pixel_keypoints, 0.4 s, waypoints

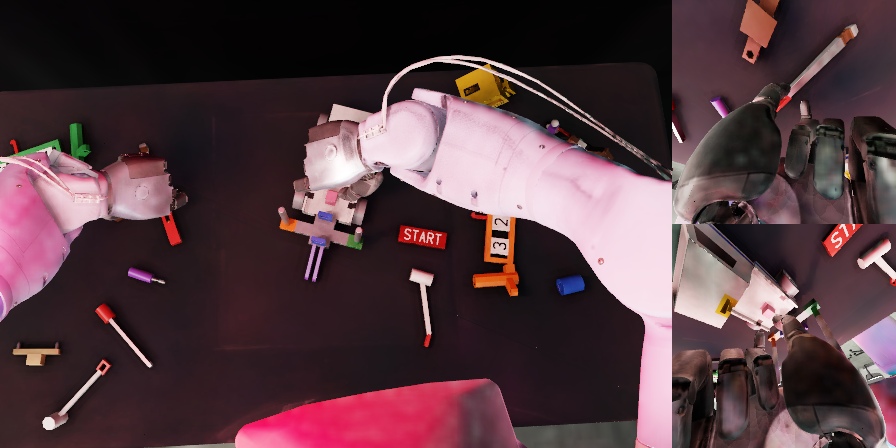R -8 -54 882, -5 16 99, 95 30 0, 26, tips -51 -71 199, -47 -105 198, -28 -75 101, -8 -76 93, 11 -84 84. L -286 -46 939, -14 -12 98, 93 -35 9, 28, tips -48 77 195, -46 113 194, -28 79 97, -7 80 91, 12 87 82. Camera 946, 0 -20 -98

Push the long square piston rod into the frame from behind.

R498416500479439500510455500t500500500 L311470525341452522310468522i500500500m500500500r500500500
